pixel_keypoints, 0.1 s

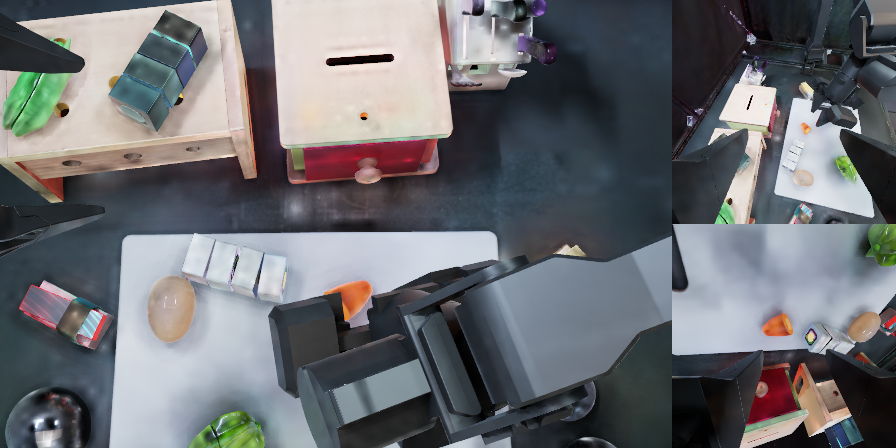R 22 67 606, -35 -7 94, -93 17 -33, 59. L -146 -48 408, 77 1 64, 21 94 -26, 86. Camera 700, 1 -26 -97

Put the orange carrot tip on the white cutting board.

R618663472572609477486638463 L076337500248505500226243501
